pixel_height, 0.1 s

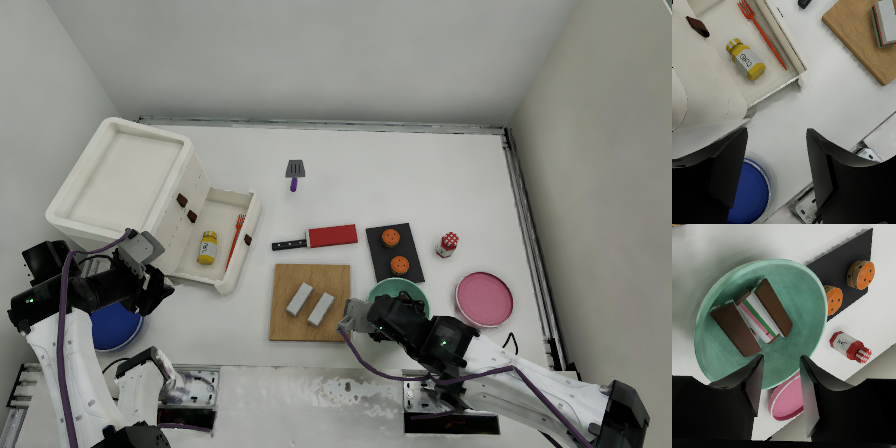R 160 856 243, -16 81 56, 16 -54 83, 33. L -337 761 278, 49 64 59, 74 5 -67, 56. Camera 963, 2 88 47, 100 -2 0

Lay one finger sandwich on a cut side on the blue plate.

R404310123500500500501 L180285189499522493505
